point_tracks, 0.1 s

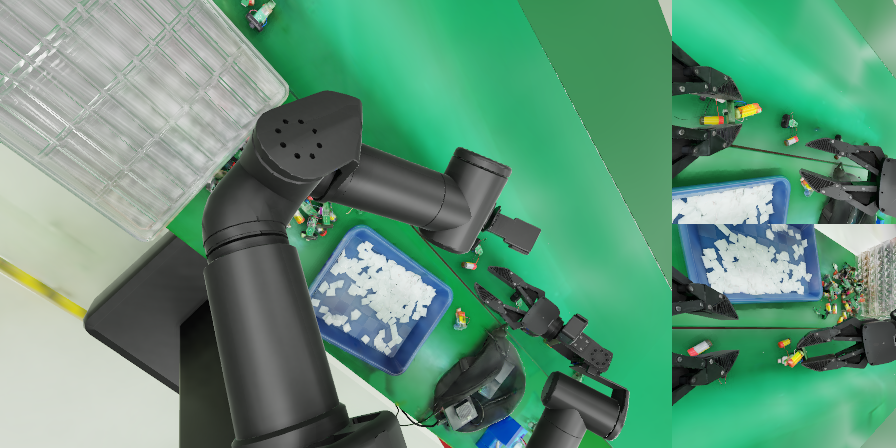R 339 118 883, -70 -57 43, 67 -73 10, 44. L 259 -10 834, 25 9 96, -45 89 3, 35. Camera 758, 36 21 -91
0: (535.2, 312.2, 0.831)
1: (477.5, 287.1, 0.880)
2: (495.3, 265.9, 0.886)
10: (460.6, 212.5, 0.718)
11: (451.6, 230.8, 0.834)
12: (463.5, 207.5, 0.833)

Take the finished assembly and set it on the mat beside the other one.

0: (539.2, 301.2, 0.821)
1: (479.8, 278.5, 0.871)
2: (497.0, 256.2, 0.876)
10: (465.7, 218.9, 0.725)
11: (458.0, 231.6, 0.840)
12: (462.8, 223.6, 0.840)
